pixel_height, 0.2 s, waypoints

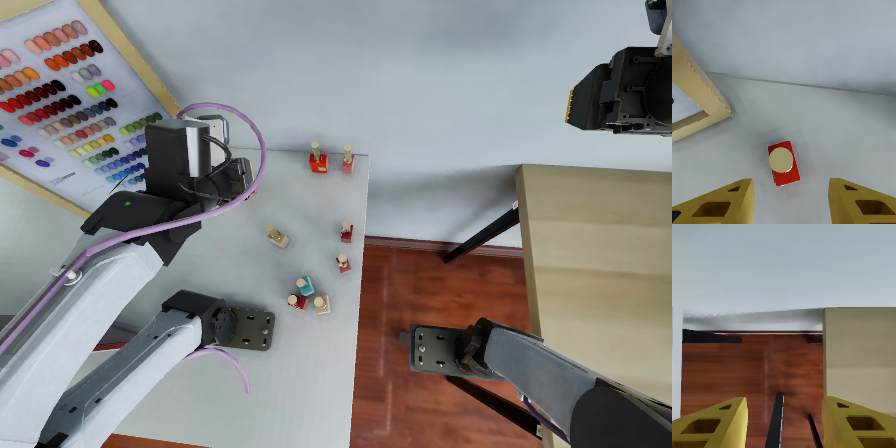R 278 295 226, 3 88 48, 100 1 -9, 34. L -222 482 269, -4 73 68, 100 1 4, 33. Camera 606, -5 95 31, 100 6 0

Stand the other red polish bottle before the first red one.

R602109311501500499501 L226167129502501500501
